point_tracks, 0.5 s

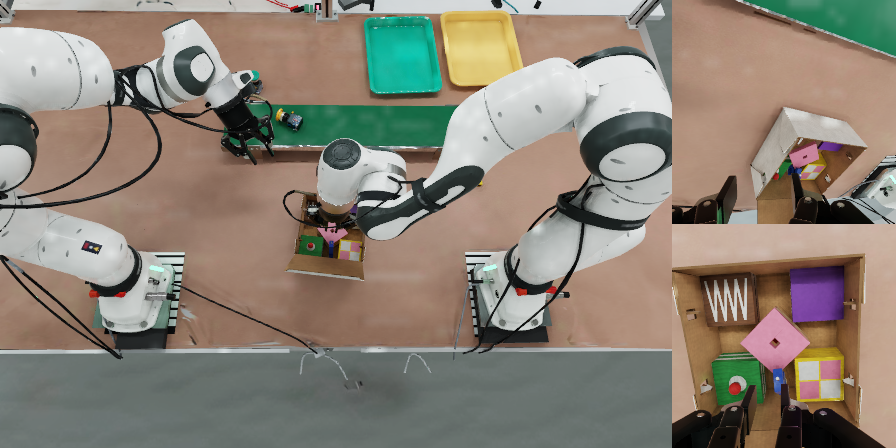R -11 9 1035, -6 39 92, 98 19 -1, 24. L -196 -180 1031, 39 67 63, 90 -41 -13, 49. Camera 1124, 1 -33 -95
0: (334.4, 208.4, 0.924)
1: (323.6, 225.9, 1.035)
2: (339.9, 229.0, 1.034)
10: (237.8, 118.6, 0.955)
11: (274.1, 151.0, 1.027)
12: (251.3, 162.1, 1.036)

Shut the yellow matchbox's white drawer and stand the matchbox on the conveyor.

0: (356.9, 182.1, 0.927)
1: (339.4, 201.1, 1.036)
2: (358.2, 207.5, 1.035)
10: (240.2, 111.7, 0.979)
11: (277.4, 144.4, 1.040)
12: (254.3, 153.5, 1.065)
